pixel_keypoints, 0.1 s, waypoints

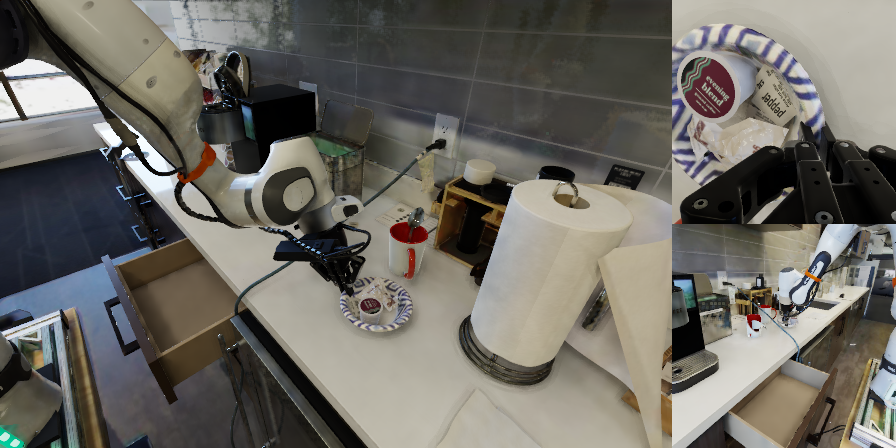R 24 147 720, 31 87 38, -82 4 56, 10. Camera 749, 0 -84 -55

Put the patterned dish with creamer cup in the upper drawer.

R491514472513587478505585471
